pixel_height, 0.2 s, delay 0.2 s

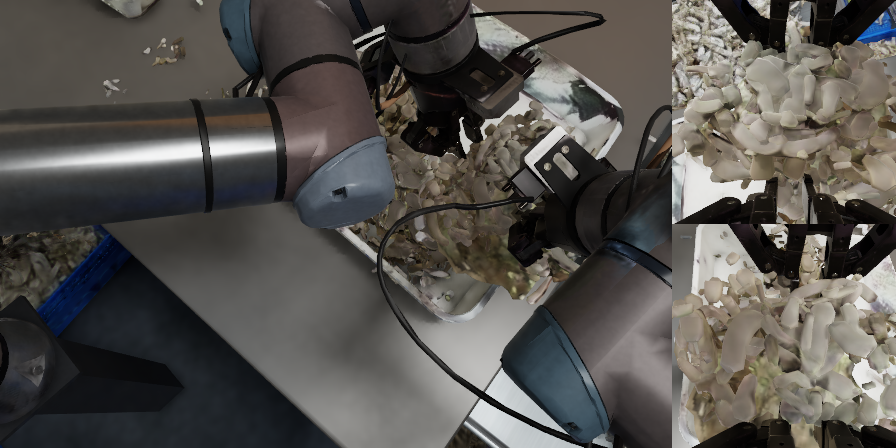R 220 563 213, -4 92 39, 72 -24 65, 21. L 149 564 301, 35 93 -10, -75 21 -63, 22. Camera 808, -1 94 33, 100 1 0

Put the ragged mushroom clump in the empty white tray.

R566129232501519499499 L511064228500520500499
